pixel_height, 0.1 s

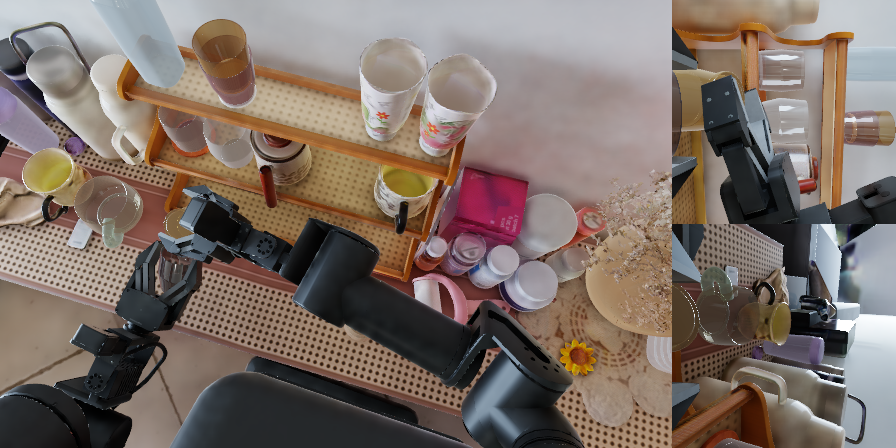R -259 664 238, -85 31 42, 41 -9 91, 74. L -263 695 178, 41 -11 91, 91 1 -41, 65. Camera 814, 0 95 32, 100 0 0

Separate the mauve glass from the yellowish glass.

R180213150508499501494 L178255119500500500486
